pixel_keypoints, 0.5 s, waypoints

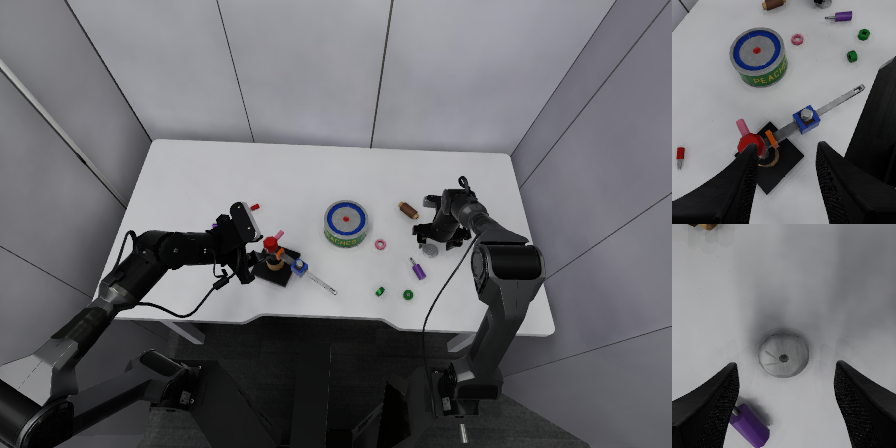R 272 57 1004, -1 50 87, 99 10 -4, 65. L -157 50 757, 51 6 86, 44 84 -32, 38. Camera 936, 2 -49 -87

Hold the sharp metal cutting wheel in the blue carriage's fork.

R605507529578536526611541526 L380536500431556499419516501
